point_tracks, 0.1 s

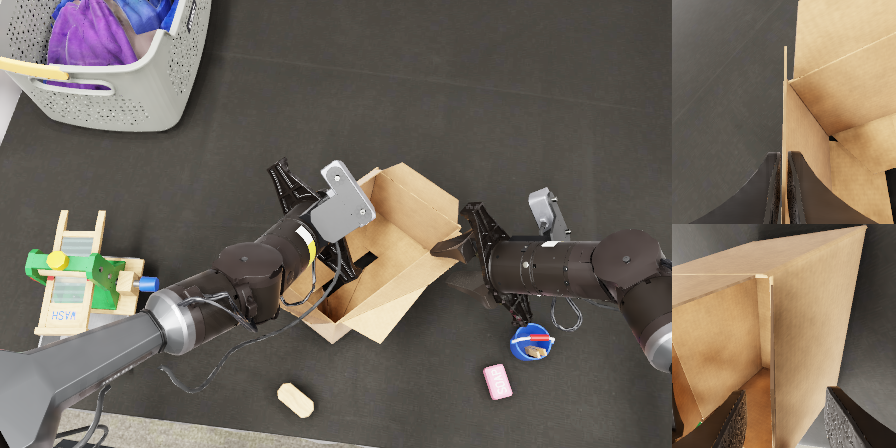R 141 49 725, -62 2 78, 45 82 34, 40. L 3 -31 747, 37 -39 84, 56 82 14, 3. Camera 854, 0 -36 -93
0: (537.5, 267.6, 0.632)
1: (440.9, 243.8, 0.715)
2: (459.9, 283.1, 0.736)
10: (297.8, 238.6, 0.646)
11: (343.5, 206.5, 0.748)
12: (333.5, 191.7, 0.745)

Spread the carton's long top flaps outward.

0: (537.0, 264.7, 0.631)
1: (442.7, 242.4, 0.717)
2: (458.1, 274.7, 0.735)
10: (299.5, 237.6, 0.645)
11: (345.2, 204.7, 0.746)
12: (336.4, 191.6, 0.744)
